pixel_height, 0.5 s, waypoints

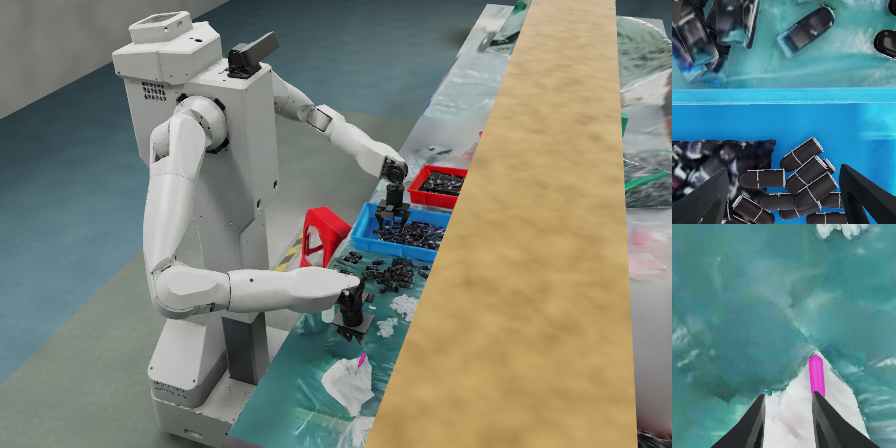R 55 1243 1239, 10 99 13, 90 -3 -44, 29. L 194 1216 1748, -5 98 -17, -95 0 31, 68. Camera 1307, 0 56 83, 100 0 0

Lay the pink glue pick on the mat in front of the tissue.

R364344068486482509499 L373232099499507499506
